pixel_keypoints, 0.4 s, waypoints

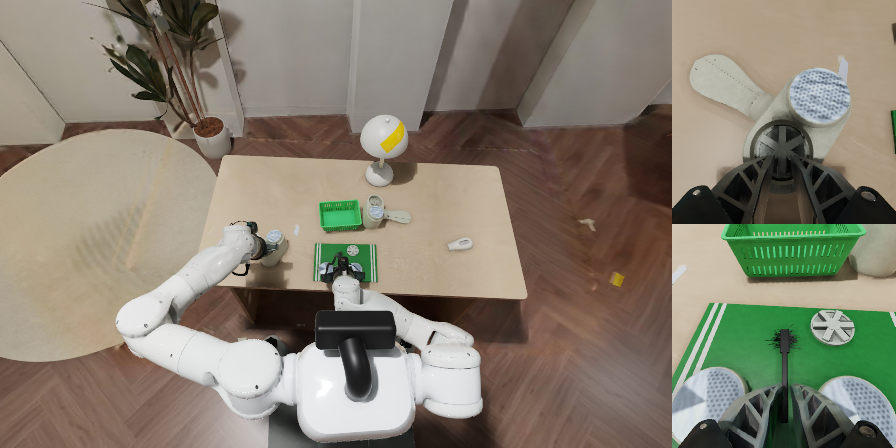R 18 153 1341, -6 -24 97, 100 -5 5, 14. L -252 94 1300, 12 14 98, 99 -7 -11, 13. Camera 1245, 1 -52 -86

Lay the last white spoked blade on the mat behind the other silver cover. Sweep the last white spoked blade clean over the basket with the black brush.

R507584503502565503509564503 L416538504432542504425543503
